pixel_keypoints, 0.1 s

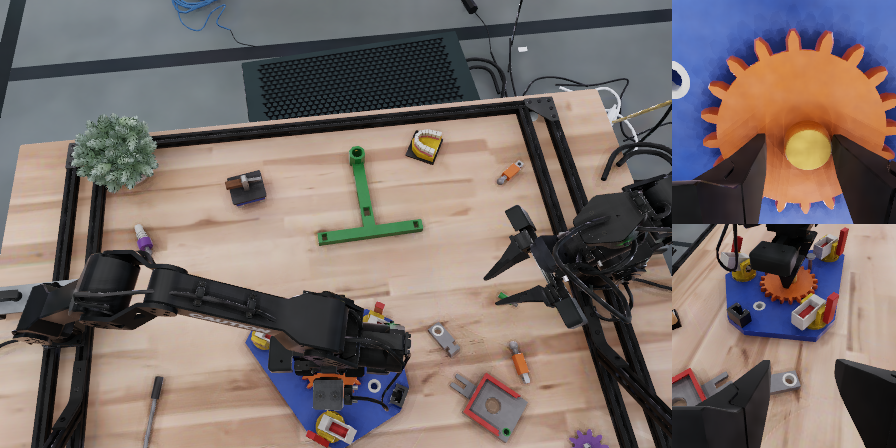R 235 93 743, -78 48 40, -32 -86 40, 35. L -6 224 830, 4 42 91, -100 0 5, 33. Camera 884, -2 -41 -91

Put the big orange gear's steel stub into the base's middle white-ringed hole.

R740542496675644487646555511 L493682497479704497514705497
